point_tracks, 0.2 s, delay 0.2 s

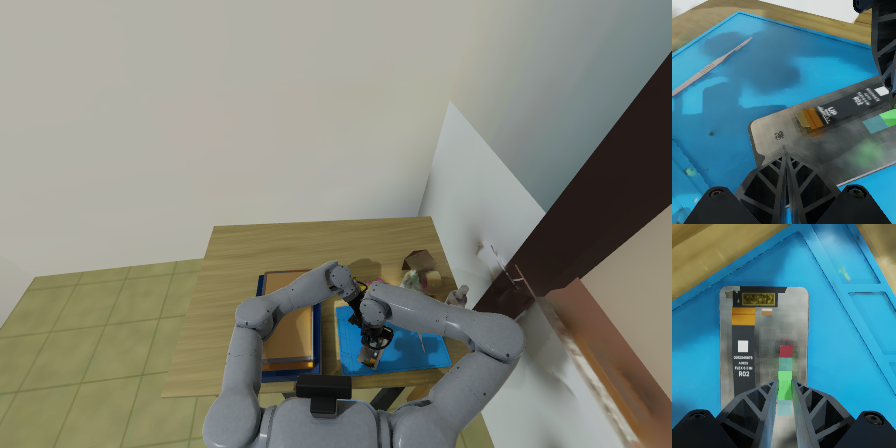R 118 409 992, -3 74 67, -89 -33 33, 8. L 151 378 1058, 61 77 19, -69 63 -35, 0. Camera 1061, -3 -66 -75
0: (373.6, 323.2, 0.912)
1: (373.3, 342.3, 0.988)
2: (366.0, 338.7, 0.997)
10: (357.2, 302.0, 1.036)
11: (374.6, 327.1, 1.055)
12: (378.0, 323.0, 1.062)

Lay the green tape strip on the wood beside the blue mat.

0: (375.5, 323.7, 0.909)
1: (373.6, 342.1, 0.986)
2: (368.4, 339.3, 0.993)
10: (356.8, 302.4, 1.038)
11: (374.0, 327.5, 1.058)
12: (377.4, 323.4, 1.065)
